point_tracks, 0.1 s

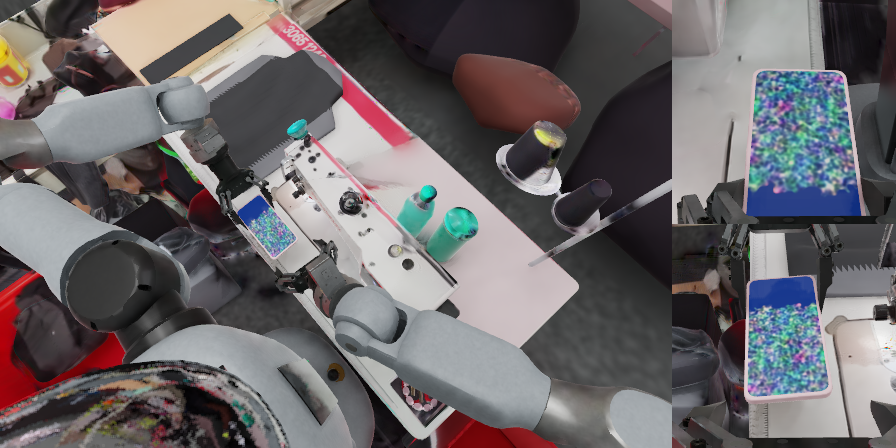R -86 63 853, -43 -29 85, 79 -57 21, 93. L -176 -14 941, 43 74 52, -76 61 -23, 75. Camera 1069, 0 -35 -94
0: (317.6, 276.4, 0.751)
1: (272.8, 269.8, 0.841)
2: (316.7, 238.1, 0.865)
10: (230.7, 176.8, 0.879)
11: (243.5, 230.6, 0.930)
12: (276.4, 205.8, 0.952)

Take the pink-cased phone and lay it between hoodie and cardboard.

0: (321.4, 276.0, 0.727)
1: (273.7, 264.8, 0.813)
2: (316.7, 234.1, 0.836)
10: (219.1, 170.2, 0.880)
11: (239.9, 220.7, 0.934)
12: (264.0, 199.0, 0.953)
